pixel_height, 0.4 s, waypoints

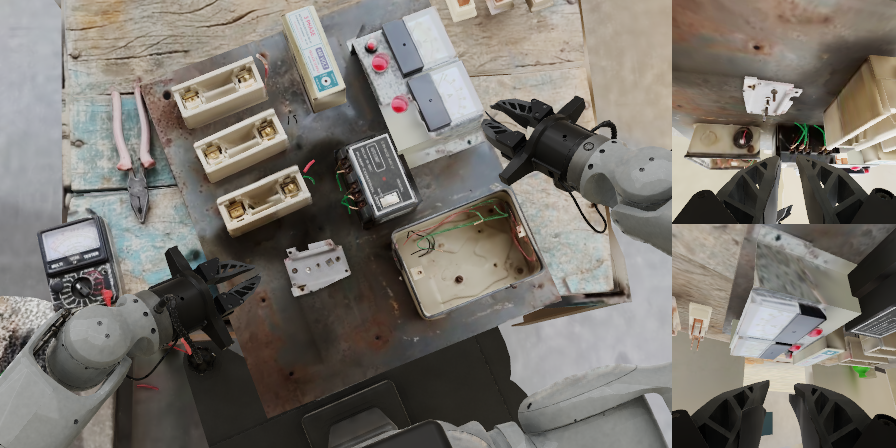R 212 1029 342, -60 57 57, -71 -4 -71, 20. L -116 1090 130, 67 61 42, -53 1 85, 11. Camera 1218, 0 98 18, 100 0 0

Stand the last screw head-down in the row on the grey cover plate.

done
